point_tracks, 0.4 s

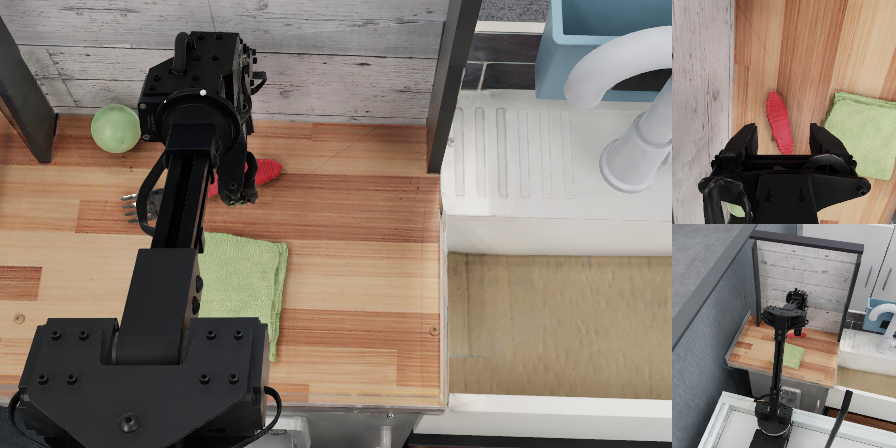R -77 -52 769, 1 34 94, 9 94 -34, 48. Camera 904, 0 -33 -94
0: (220.3, 87.6, 0.656)
1: (236.8, 119.6, 0.780)
2: (241.6, 198.8, 0.757)

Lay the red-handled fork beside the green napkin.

0: (211.3, 87.9, 0.660)
1: (217.7, 120.0, 0.784)
2: (242.4, 195.1, 0.763)
